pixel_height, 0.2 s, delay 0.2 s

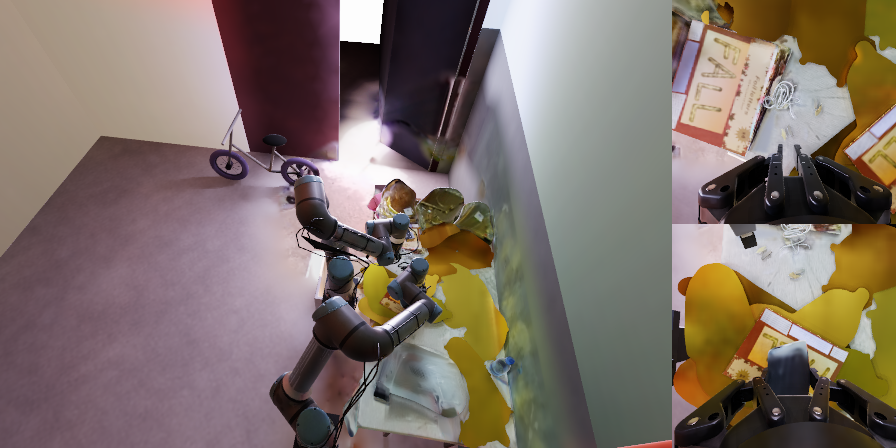R 337 1569 718, 0 100 0, 100 0 -6, 66. L 282 1574 950, -3 100 0, 26 1 -97, 20. Camera 1626, 0 81 59, 100 0 0

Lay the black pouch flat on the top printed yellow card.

R406300038500500500460 L391256052500500500499
